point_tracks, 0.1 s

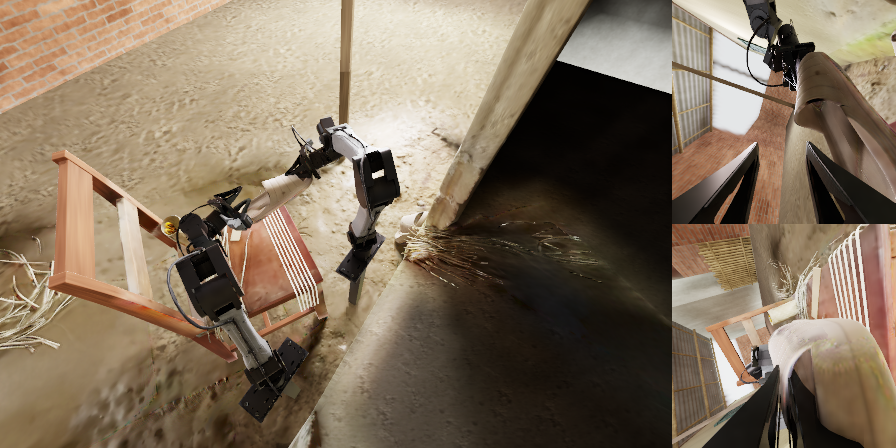R -151 -162 996, -89 42 18, 42 61 67, 9. L -285 -86 936, 59 -72 37, 31 62 72, 49. Camera 966, 1 -54 -84
0: (322.0, 157.2, 0.975)
1: (287.2, 171.0, 0.987)
2: (291.9, 177.4, 1.006)
10: (213.7, 224.1, 0.892)
11: (248.5, 203.5, 0.961)
12: (236.5, 187.9, 0.912)

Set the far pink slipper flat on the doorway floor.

0: (321.7, 156.4, 0.972)
1: (287.2, 171.0, 0.984)
2: (290.3, 175.4, 0.997)
10: (213.7, 224.0, 0.892)
11: (248.4, 203.4, 0.961)
12: (236.6, 188.0, 0.912)
